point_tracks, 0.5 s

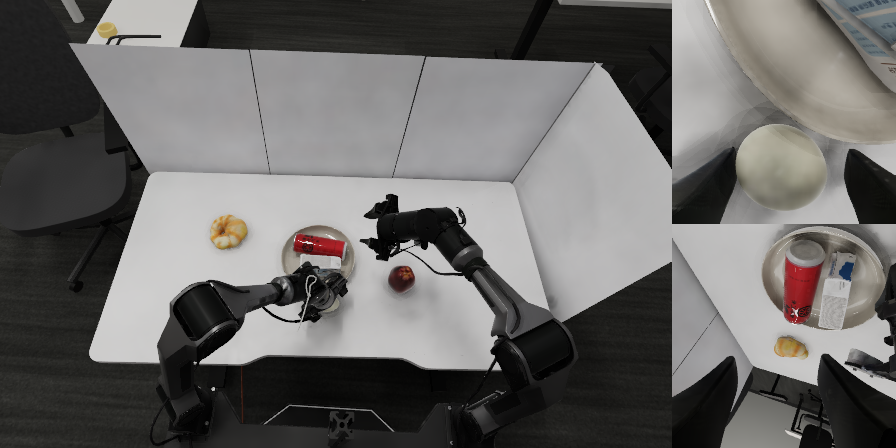R 75 12 883, -51 6 86, -18 97 -17, 52. L -20 207 1006, 18 36 92, 73 -67 12, 68. Camera 994, 2 -52 -85
0: (402.6, 226.3, 0.779)
1: (371.1, 214.1, 0.889)
2: (366.0, 244.2, 0.876)
10: (318.5, 294.0, 0.895)
11: (340.7, 291.1, 1.011)
12: (316.2, 314.1, 1.000)

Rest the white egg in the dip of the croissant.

0: (402.6, 226.2, 0.779)
1: (371.1, 214.0, 0.889)
2: (366.0, 244.4, 0.876)
10: (317.9, 294.4, 0.897)
11: (339.8, 291.6, 1.012)
12: (315.2, 314.7, 1.001)
